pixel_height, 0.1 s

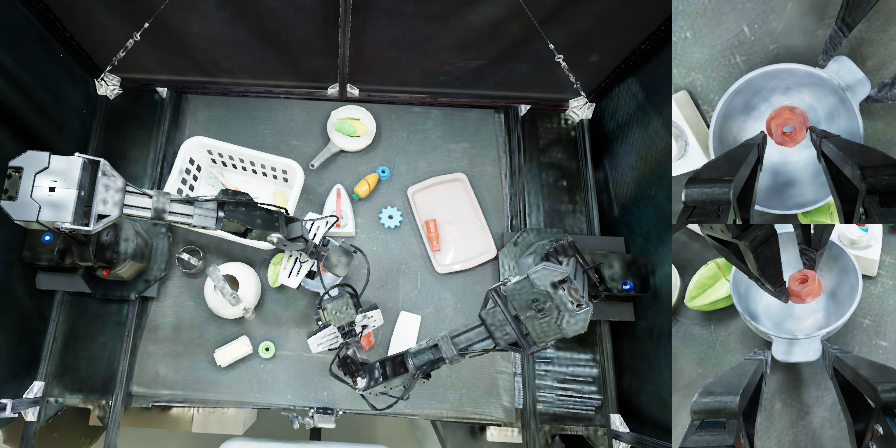R -7 910 90, -31 58 75, 93 1 38, 39. L -31 906 157, 34 93 -16, -39 -1 -92, 33. Camera 962, 0 97 26, 100 0 0

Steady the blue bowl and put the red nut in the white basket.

R332296050499501500493 L316259078500498499491
